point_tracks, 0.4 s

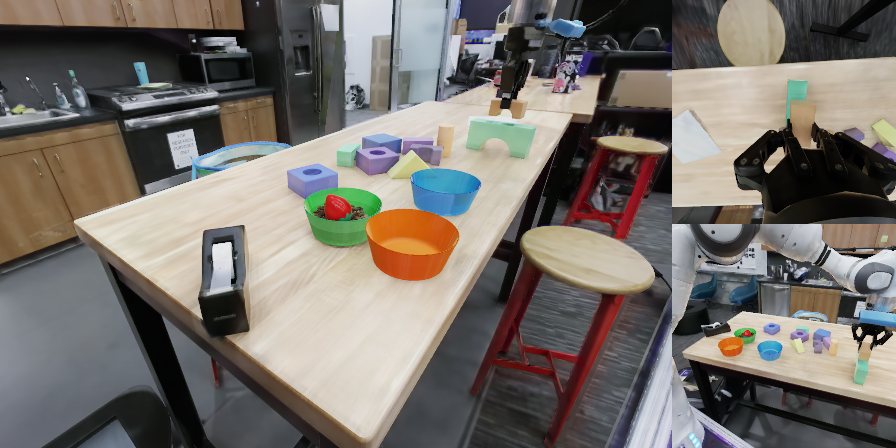R 427 -299 813, 0 88 48, -67 36 -66, 36. Camera 266, -1 -87 -49
0: (522.0, 48.2, 0.755)
1: (512.0, 101.9, 0.831)
2: (504.8, 104.5, 0.795)

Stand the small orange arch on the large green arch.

0: (517.9, 56.0, 0.768)
1: (507.2, 109.1, 0.832)
2: (504.4, 110.2, 0.819)
